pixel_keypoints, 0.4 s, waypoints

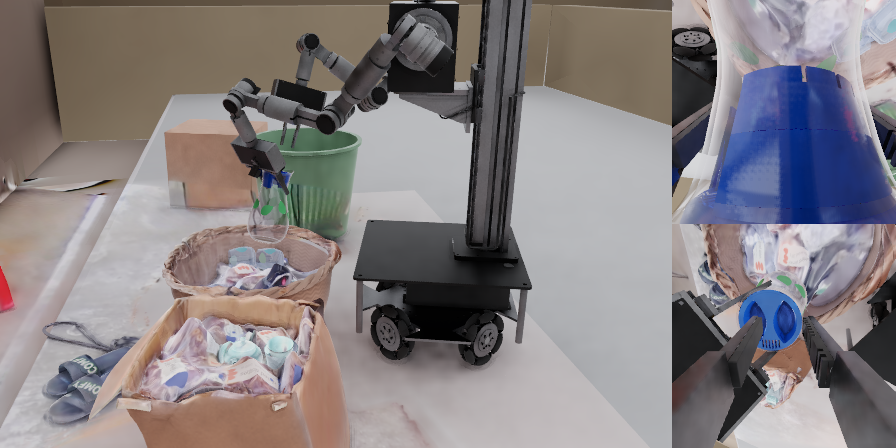R -146 -248 1979, -23 97 8, 92 19 35, 29. L -181 -109 1967, 33 70 63, -73 -24 64, 81. Base. Camera 1103, 0 -94 -34

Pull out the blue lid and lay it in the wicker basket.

R460327495445383496458387494 L426399508435441501448447514 B500500500
